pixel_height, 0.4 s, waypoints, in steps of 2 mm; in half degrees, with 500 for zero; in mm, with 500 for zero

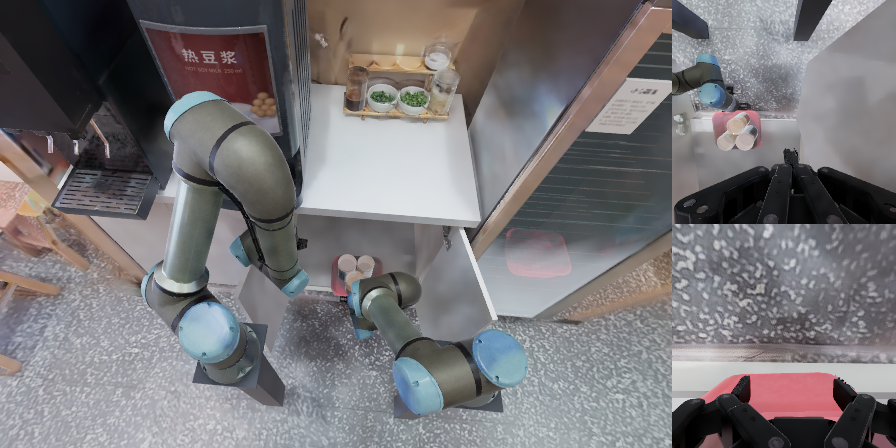R 121 1738 623, 3 94 34, -100 0 8, 87. L -134 1116 576, 1 99 15, -100 0 8, 1. Camera 1799, 2 85 52, 100 -2 0

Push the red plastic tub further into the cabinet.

R354290030500500500499 L266240378497500499499
